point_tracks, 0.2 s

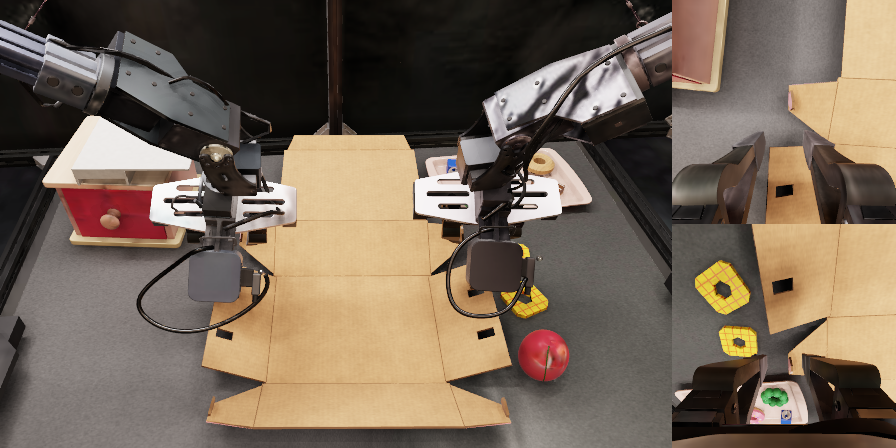R 166 14 665, 8 47 88, -100 -1 10, 31. L -124 19 662, -9 46 88, 100 1 10, 31. Camera 530, 0 -73 -69
0: (489.7, 183.3, 0.560)
1: (495.1, 236.2, 0.663)
2: (452.0, 235.7, 0.668)
10: (224.3, 188.0, 0.557)
11: (254.3, 240.0, 0.665)
12: (211.5, 239.6, 0.660)

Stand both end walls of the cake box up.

0: (522.9, 188.2, 0.543)
1: (506.2, 251.3, 0.644)
2: (462.3, 247.1, 0.642)
10: (190.9, 188.4, 0.541)
11: (244.6, 247.6, 0.640)
12: (200.3, 251.5, 0.643)
